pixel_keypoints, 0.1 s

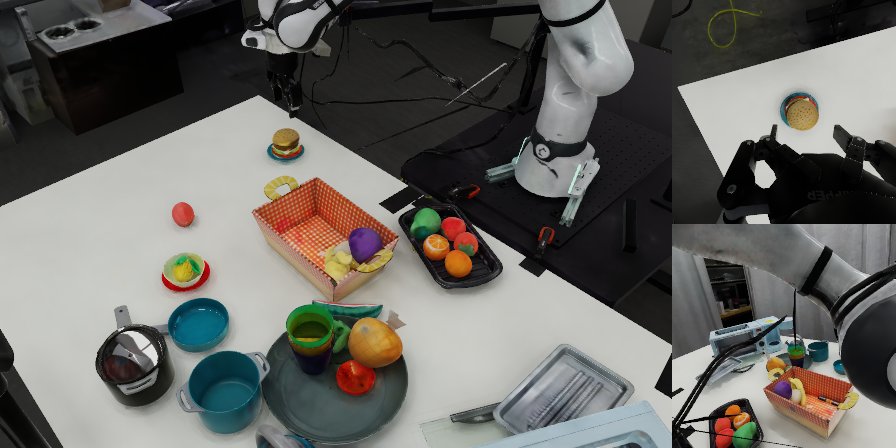R -127 -292 1423, 0 72 70, 49 61 -62, 85. Camera 878, 1 -74 -67

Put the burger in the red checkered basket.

R445268506440320505457348503
